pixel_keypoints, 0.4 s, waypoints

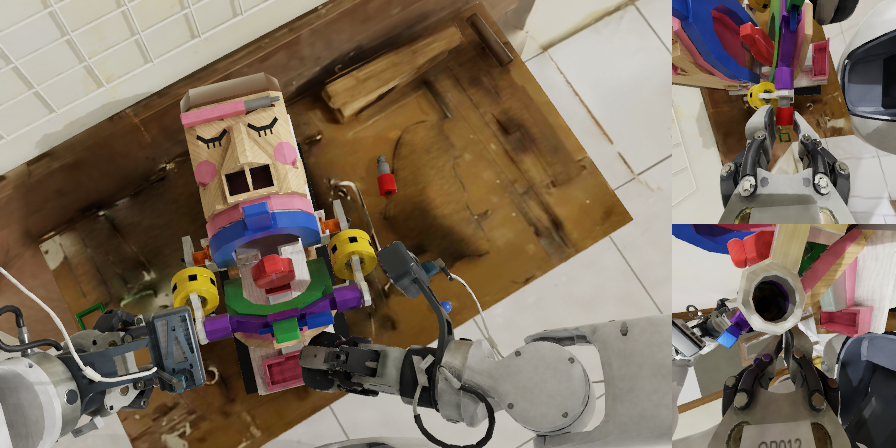R -31 135 904, -91 -8 41, 37 31 88, 0. L -164 115 882, 53 -20 83, 23 97 8, 23. Camera 1114, 0 -26 -97

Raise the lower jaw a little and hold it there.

R582729503467698502475702502 L253784510341698505333662497
